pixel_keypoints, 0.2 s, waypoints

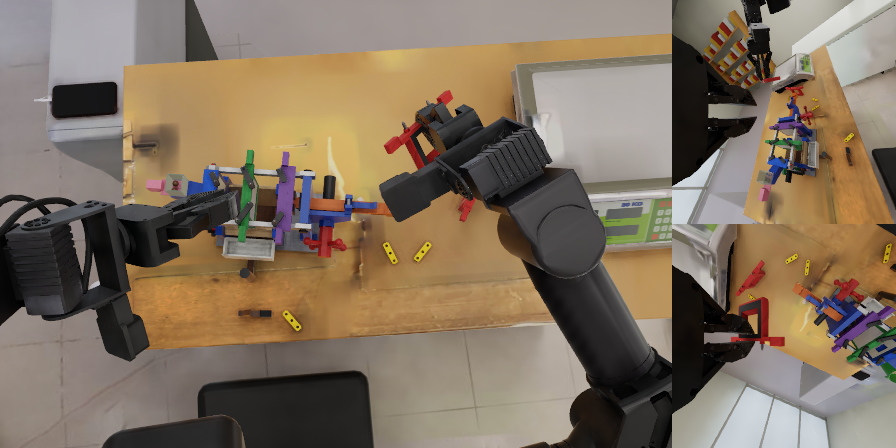R 137 -150 873, -17 -36 92, -47 -79 -39, 13. L -145 -29 767, 55 -30 78, -83 -12 55, 20. Camera 1113, 0 -21 -98

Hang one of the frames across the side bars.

R600385494573360489567344493 L318509500378464502403470499
